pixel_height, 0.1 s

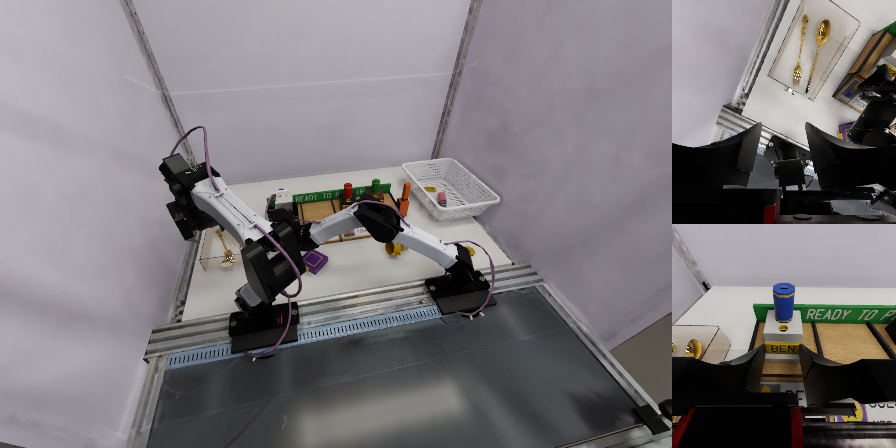R -199 670 790, -21 4 98, 98 -1 21, 53. L -359 529 548, -37 81 45, 77 0 64, 70. Camera 756, 0 68 74, 100 0 0

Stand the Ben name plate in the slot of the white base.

R284213088501501500516 L208231227500500500459
